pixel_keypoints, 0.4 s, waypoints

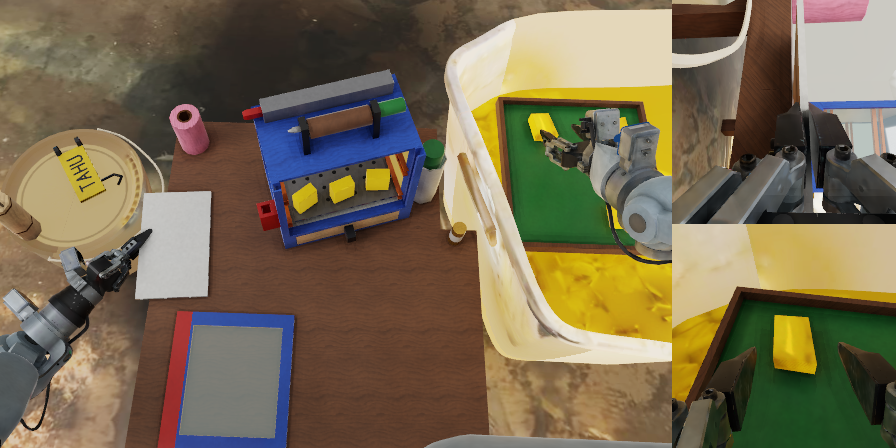R 385 -162 1021, -15 -49 86, 98 -17 7, 56. L -331 18 1040, 63 -70 34, 4 -40 -91, 4. Camera 969, 0 -40 -92

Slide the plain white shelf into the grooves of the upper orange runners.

R757402500699366500744356500 L202635312278565341278571339
